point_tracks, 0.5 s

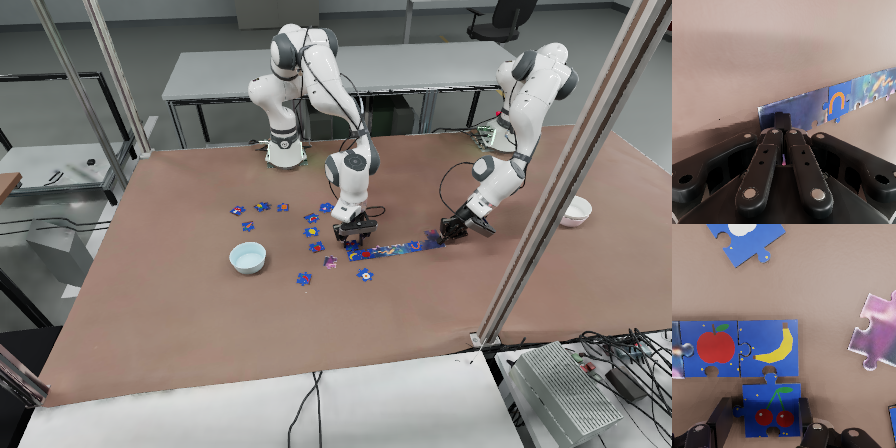R 59 70 1356, 0 73 68, -98 13 -15, 54. L 376 59 1363, -56 66 50, -82 -34 -47, 0. Camera 987, 0 -73 -68
0: (353.5, 218.5, 1.274)
1: (362.3, 241.9, 1.361)
2: (342.4, 244.9, 1.350)
10: (464.4, 218.2, 1.303)
11: (438.2, 239.4, 1.359)
12: (442.0, 241.2, 1.368)

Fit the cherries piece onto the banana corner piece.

0: (354.0, 219.0, 1.272)
1: (361.3, 242.6, 1.358)
2: (344.3, 245.1, 1.348)
10: (463.9, 219.3, 1.306)
11: (437.7, 240.4, 1.362)
12: (441.5, 242.2, 1.371)
